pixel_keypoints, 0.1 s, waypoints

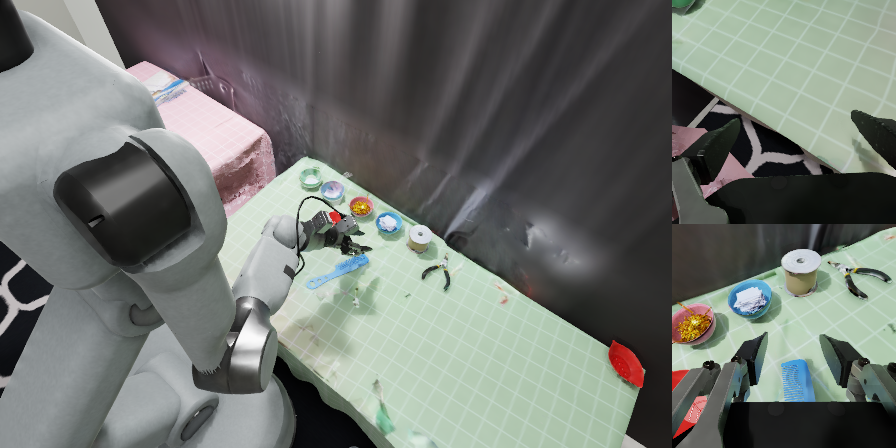R 86 51 1128, 70 12 71, 38 77 -51, 54. L -371 -32 1238, 61 50 61, -2 78 -62, 100. Camera 1009, 0 -62 -78

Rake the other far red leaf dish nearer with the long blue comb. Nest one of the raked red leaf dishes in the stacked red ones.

R494532502516520505529554502 L340443515368497513377451516
